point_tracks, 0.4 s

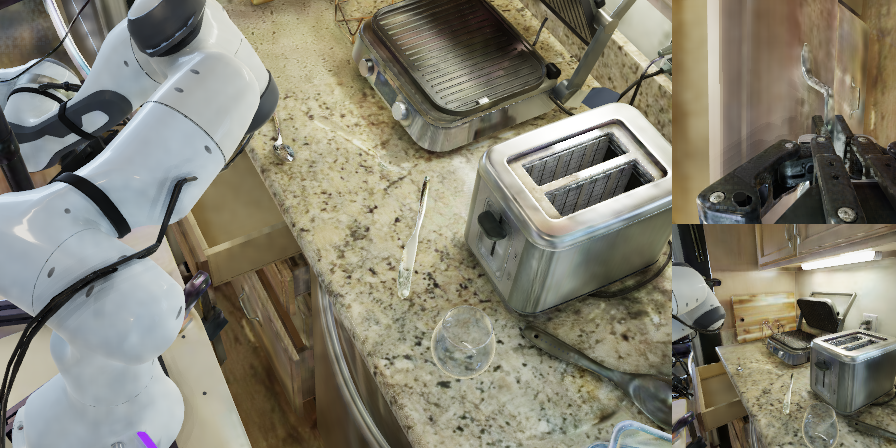R -350 -60 1521, 63 46 63, -73 64 26, 10. Camera 1052, 0 -60 -80
0: (90.1, 157.3, 1.445)
1: (149.2, 185.4, 1.517)
2: (138.1, 196.2, 1.524)

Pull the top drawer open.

0: (72.0, 159.9, 1.436)
1: (128.8, 193.7, 1.507)
2: (121.1, 200.7, 1.511)
